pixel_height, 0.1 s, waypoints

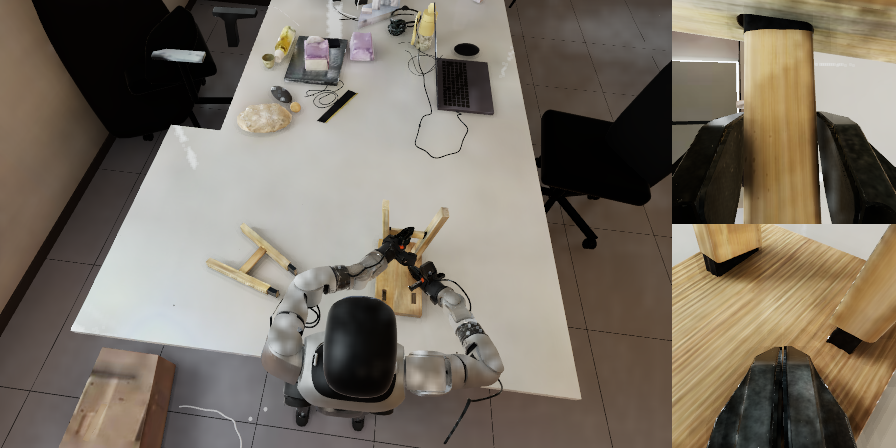R 251 1024 467, -49 40 78, 85 0 53, 0. L 238 929 533, 71 16 68, -5 98 -18, 26. Camera 1057, 2 86 52, 100 -3 0

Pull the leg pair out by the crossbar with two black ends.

R411276008490501497500 L413228151503499498474
